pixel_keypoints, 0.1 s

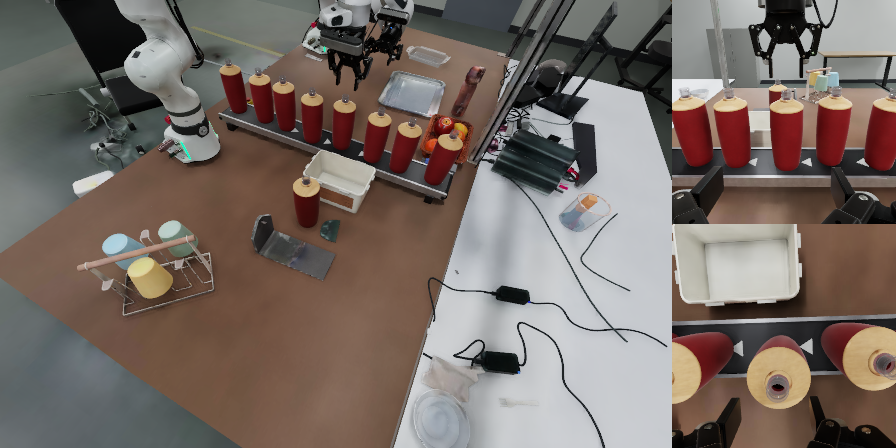R 36 -455 912, -6 58 81, -90 -38 20, 60. L 157 -634 1086, -43 84 -32, -90 -38 21, 88. Camera 772, 6 -59 -81

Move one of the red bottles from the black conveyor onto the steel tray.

R514236507520300507501291505 L551228500527252500553262500
